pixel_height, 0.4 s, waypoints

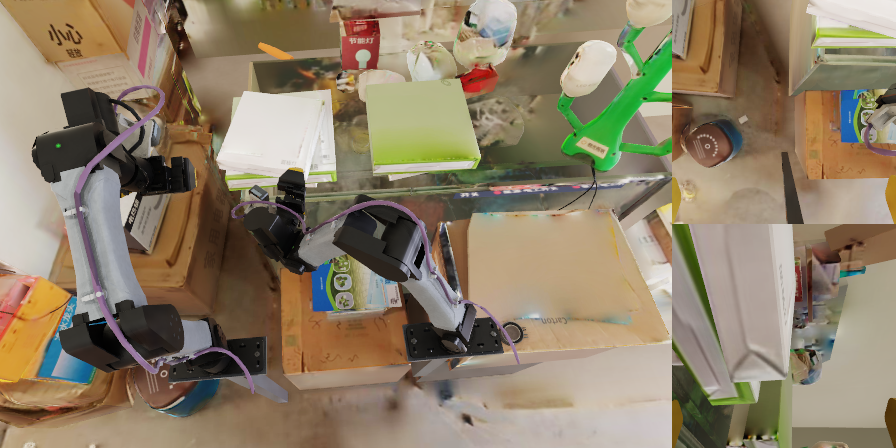R -109 773 523, 20 8 98, 9 -99 6, 93. L -344 600 416, -1 90 44, 100 -3 8, 93. Camera 896, -2 88 47, 100 2 0

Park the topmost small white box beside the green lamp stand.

R288188107507496488500
